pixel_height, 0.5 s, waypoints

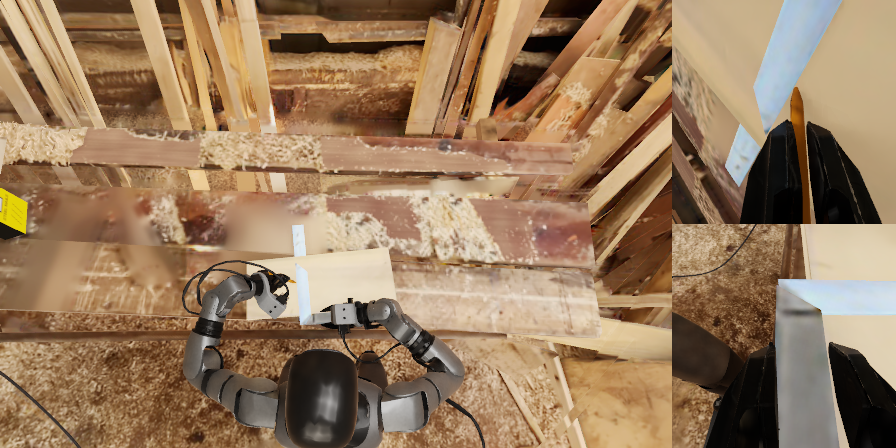R -22 1069 117, -86 50 -4, -8 -6 100, 28. L -128 1056 213, 58 77 28, -62 63 -47, 7. Camera 1100, 1 94 33, 100 -1 0

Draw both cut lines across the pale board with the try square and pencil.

R325318032500501500472 L286293043497500501493
